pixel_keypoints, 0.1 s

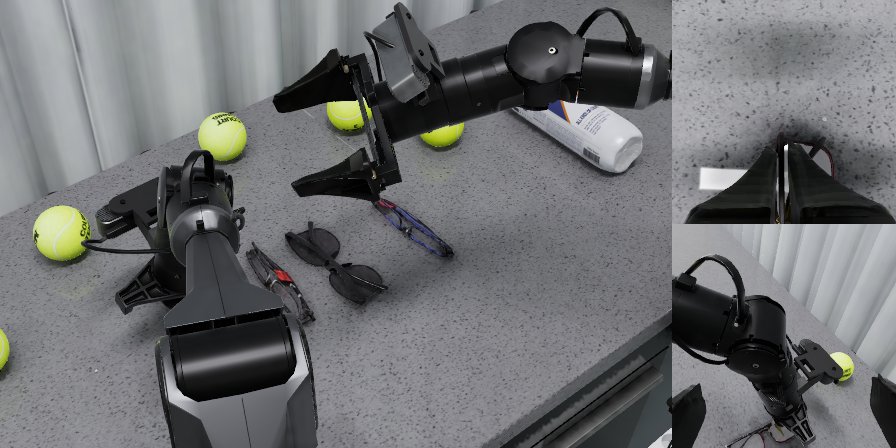R -33 -77 770, -95 30 13, -17 -80 57, 100. L -187 85 957, -27 49 83, 75 -43 49, 6. Camera 724, 0 -74 -67

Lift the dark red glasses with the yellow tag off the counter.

R588314500475452500455307500 L349531488343595489329608492
